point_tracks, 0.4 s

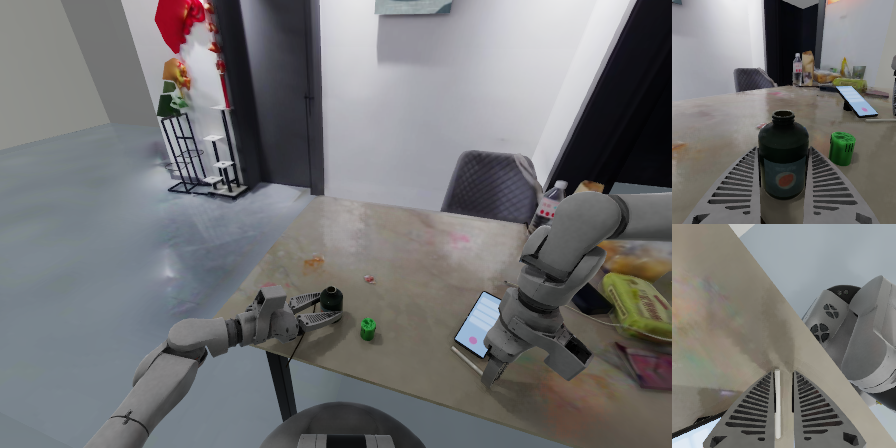R 335 331 585, -1 84 54, -82 31 -48, 23. L -16 217 724, 82 -6 57, 52 48 -71, 63. Base. Camera 629, 0 -83 -56
0: (511.2, 343.9, 0.520)
1: (496.6, 371.5, 0.596)
2: (485.9, 383.1, 0.575)
10: (288.8, 316.6, 0.656)
11: (338.4, 316.5, 0.694)
12: (322.6, 295.0, 0.753)
base: (0.000, 0.000, 0.000)

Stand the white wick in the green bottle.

0: (516.4, 348.7, 0.517)
1: (501.6, 376.1, 0.592)
2: (490.7, 387.9, 0.571)
10: (288.8, 316.6, 0.656)
11: (336.6, 314.1, 0.700)
12: (324.2, 297.1, 0.747)
base: (0.000, 0.000, -0.001)
